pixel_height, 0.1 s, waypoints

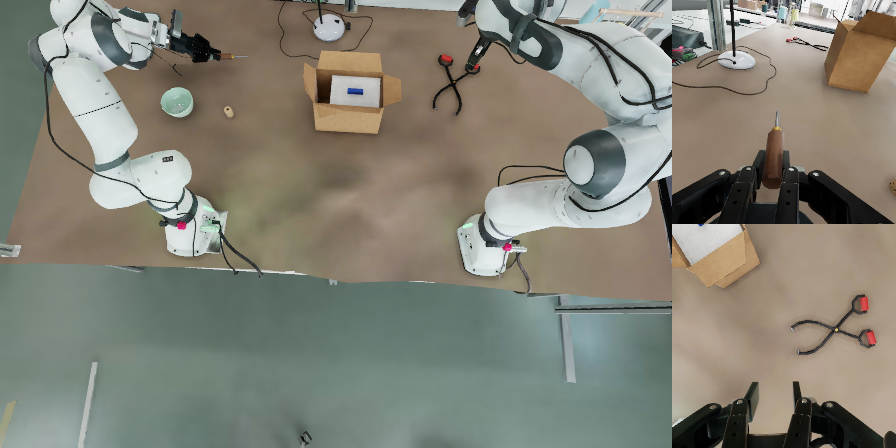R 423 860 740, 0 100 1, 54 -1 84, 40. L -460 1120 983, 88 48 0, 10 -17 -98, 22. Camera 1201, 1 97 26, 100 -1 0

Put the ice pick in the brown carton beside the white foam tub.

R474061340499500500501 L216058091481495511479
